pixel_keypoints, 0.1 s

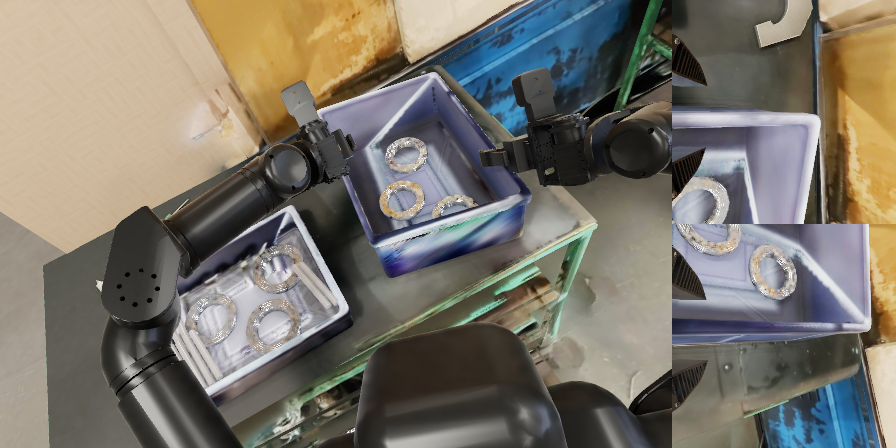R 310 -139 882, -13 -14 98, 95 -32 8, 48. L -5 -148 962, 8 -13 99, 89 -43 -13, 48. Camera 875, -25 -52 -82

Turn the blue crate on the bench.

R694393507642403506677386506 L493396507512388507485407506
